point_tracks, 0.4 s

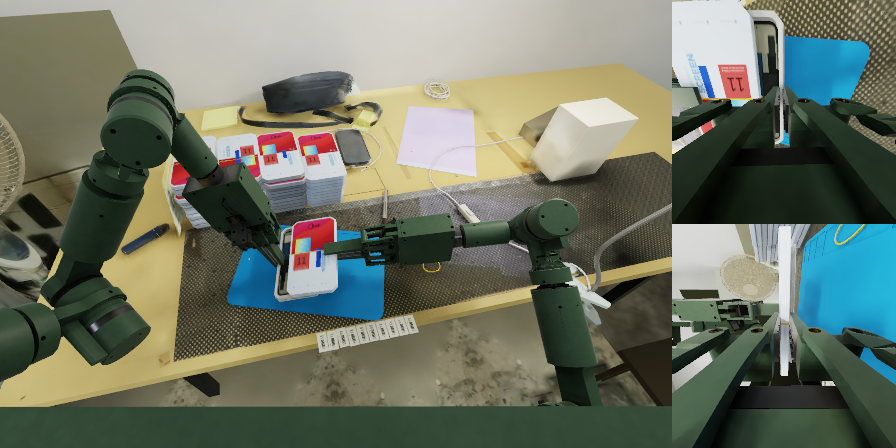R -6 52 601, -98 13 13, 18 63 76, 9. L -114 65 616, 29 61 74, -96 20 21, 3. Base. Head 0 50. Camera 588, 0 -64 -77
0: (397.4, 243.9, 0.585)
1: (331.5, 247.1, 0.590)
2: (334.4, 255.7, 0.612)
10: (245.4, 218.8, 0.528)
11: (271.2, 258.6, 0.619)
12: (282.1, 256.4, 0.614)
base: (0.000, 0.000, 0.000)
head: (0.000, 0.872)

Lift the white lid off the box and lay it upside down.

0: (396.2, 238.9, 0.573)
1: (329.3, 243.2, 0.580)
2: (331.7, 250.3, 0.597)
10: (245.5, 218.8, 0.528)
11: (271.9, 258.4, 0.618)
12: (281.4, 256.5, 0.614)
